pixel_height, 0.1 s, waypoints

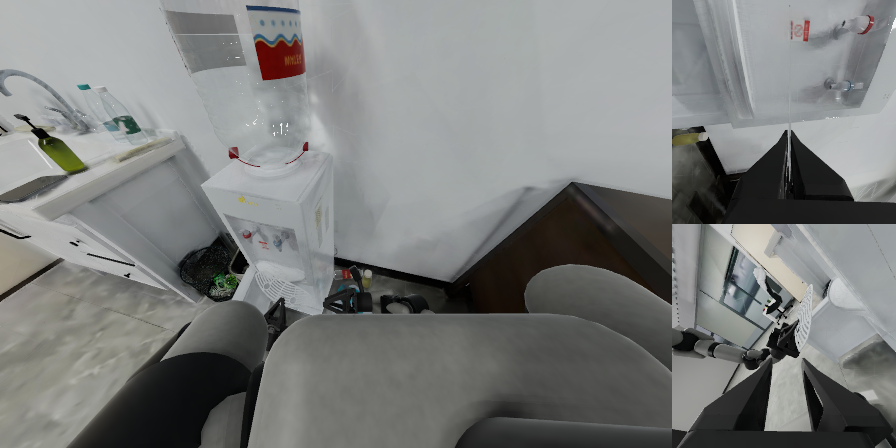R -31 589 231, -100 6 1, 6 78 62, 36. L -185 625 249, 23 -22 95, -7 -98 -21, 2. Base. Camera 1132, -1 72 70, 100 1 0

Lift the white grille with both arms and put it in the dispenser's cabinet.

R326302531479506502499 L281301507500500500498 B500500500
